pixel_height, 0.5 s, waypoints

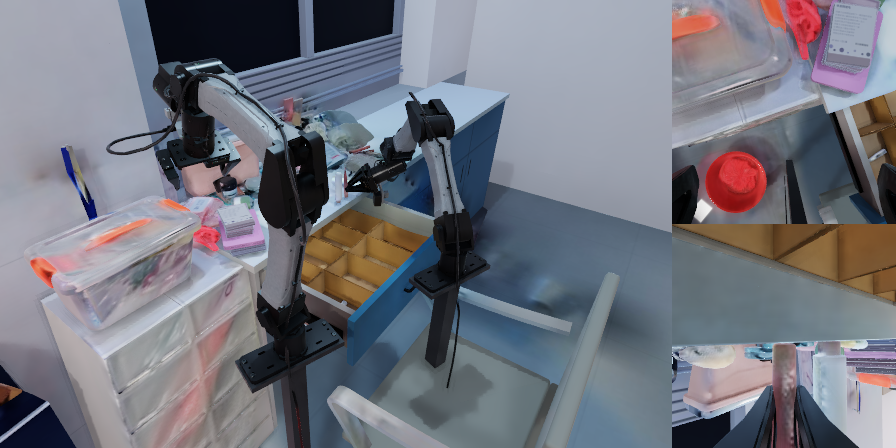R 43 667 1275, -90 44 -4, 5 0 -100, 14. L -282 394 803, -24 89 38, 82 -2 57, 98. Camera 702, 0 54 84, 100 0 0

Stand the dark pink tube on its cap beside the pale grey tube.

R346189031500497505486 L200177308
